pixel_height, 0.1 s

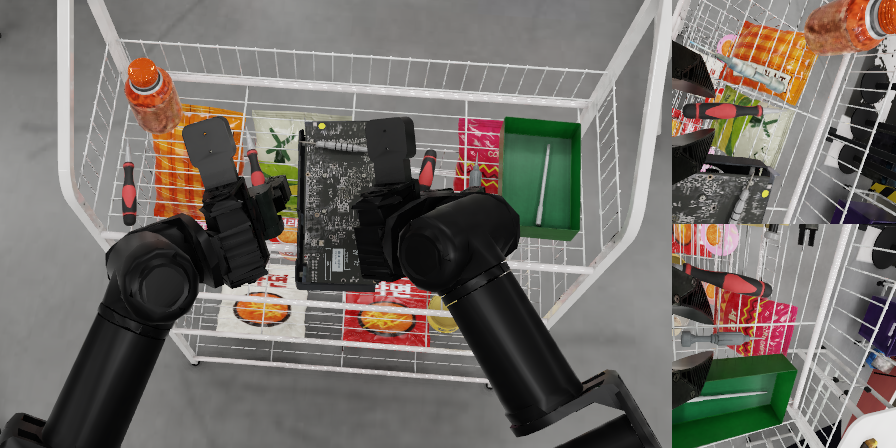R 164 1038 430, 46 72 51, 87 -47 -12, 27. L -106 1034 436, 0 81 59, 96 -17 23, 30. Camera 1090, 0 94 35, 100 0 0

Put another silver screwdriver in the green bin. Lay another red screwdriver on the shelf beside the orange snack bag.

R468188028500499499501 L257183027501499496502
